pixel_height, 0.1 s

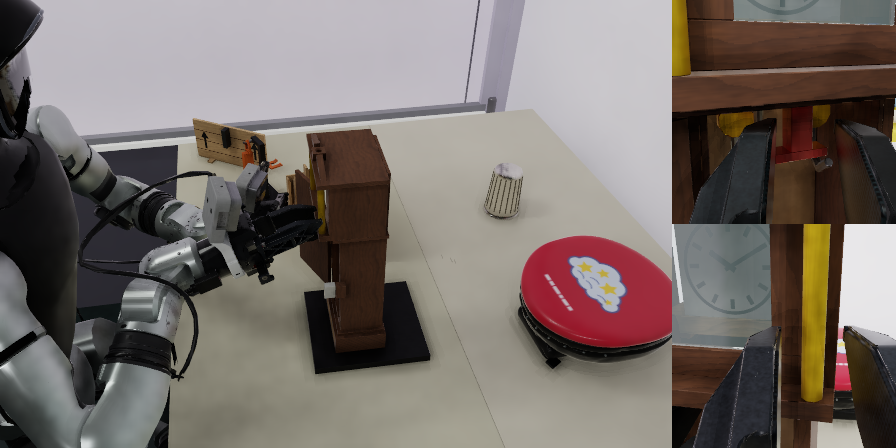R -34 428 546, 92 -24 32, 33 0 -94, 21. L -18 478 600, 92 -30 -25, -26 1 -97, 21. Camera 679, 0 63 78, 100 1 0

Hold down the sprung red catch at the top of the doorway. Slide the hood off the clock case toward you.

R318216254501500500501 L334222202500500501499
